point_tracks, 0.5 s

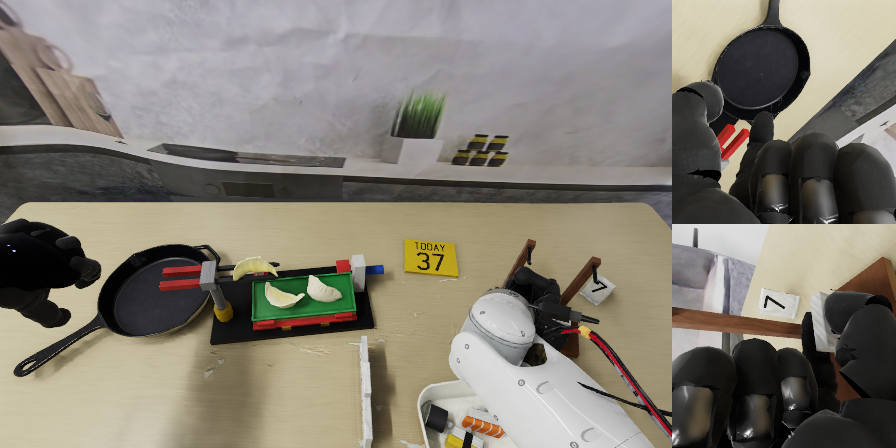R 375 170 612, 76 62 18, -39 67 -63, 6, tips -29 -154 181, -15 -163 178, -26 -129 97, -21 -133 86, 2 -125 79. L -341 96 458, -7 70 71, 0 -71 70, 33, tips -39 128 201, -18 166 196, -20 121 110, -9 124 99, -1 121 84. Camera 615, -1 -70 -72
0: (507.8, 282.0, 0.590)
1: (555.5, 317.0, 0.620)
2: (555.4, 329.8, 0.604)
3: (-0.029, -0.154, 0.181)
4: (-0.015, -0.163, 0.178)
5: (-0.026, -0.129, 0.097)
6: (-0.021, -0.133, 0.086)
7: (0.002, -0.125, 0.079)
10: (17.0, 236.1, 0.373)
11: (79.9, 282.1, 0.477)
12: (58.4, 318.0, 0.440)
13: (-0.039, 0.128, 0.201)
14: (-0.018, 0.166, 0.196)
15: (-0.020, 0.121, 0.110)
16: (-0.009, 0.124, 0.099)
17: (-0.001, 0.121, 0.084)

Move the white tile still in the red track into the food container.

0: (520.7, 286.2, 0.584)
1: (568.0, 322.7, 0.612)
2: (568.2, 332.8, 0.600)
3: (-0.029, -0.155, 0.181)
10: (16.9, 236.0, 0.373)
11: (79.8, 282.2, 0.477)
12: (58.5, 317.8, 0.440)
13: (-0.039, 0.127, 0.201)
14: (-0.018, 0.166, 0.197)
